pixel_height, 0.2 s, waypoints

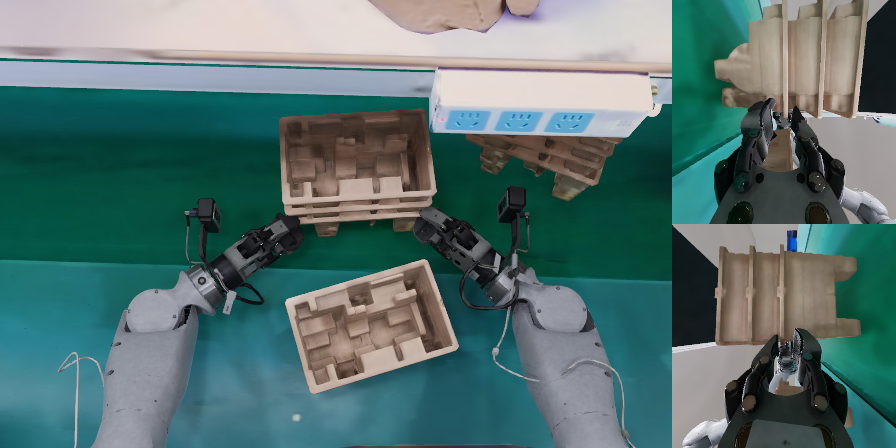R 140 940 355, -73 0 68, 0 100 -1, 20. L -69 938 339, 78 0 63, 0 -100 0, 20. Camera 1034, 0 94 34, 100 0 0

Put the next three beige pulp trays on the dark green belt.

R424213096500500500501 L292224096500500500501
